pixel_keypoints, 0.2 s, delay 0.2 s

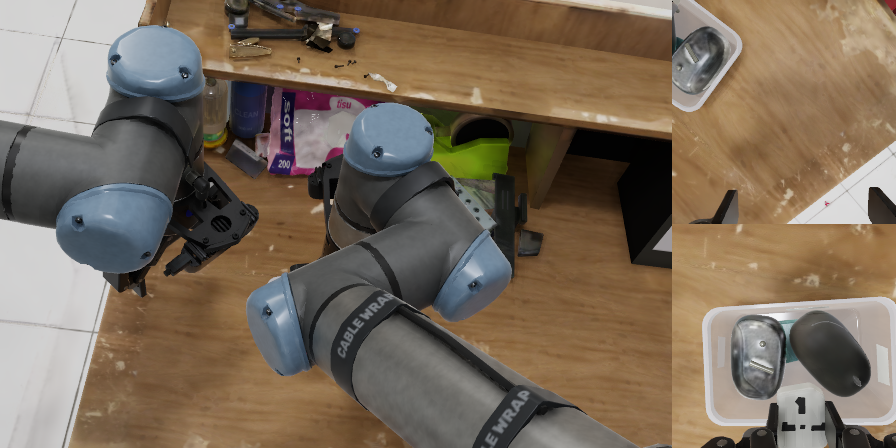R 7 99 974, -13 57 81, 98 -7 21, 34. L -183 48 907, -13 57 81, -67 55 -49, 88. Camera 952, 13 -56 -82

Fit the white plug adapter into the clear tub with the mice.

R515574540493650539508647532 L332469500299605501370524499
